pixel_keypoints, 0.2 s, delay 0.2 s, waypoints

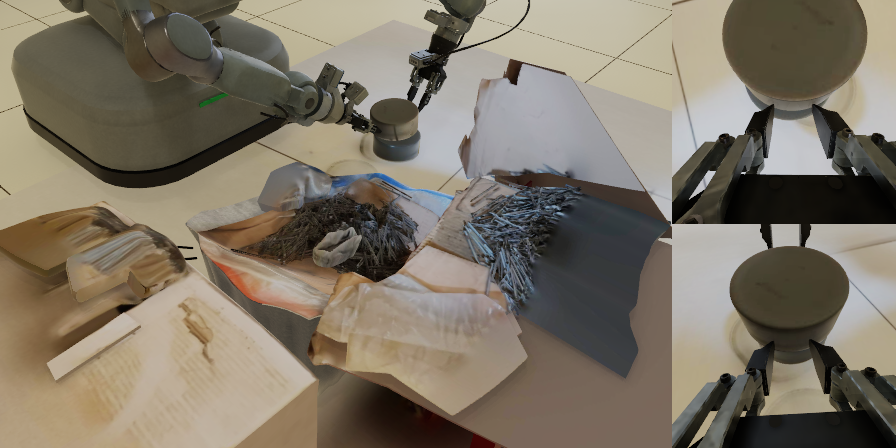R 96 -245 1560, 63 14 76, 62 51 -60, 36. L 205 -308 1617, -39 86 33, -61 -51 60, 37. Camera 906, 1 -77 -64

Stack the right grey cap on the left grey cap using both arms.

R516331505538343504553356504 L599265504572323500585334504
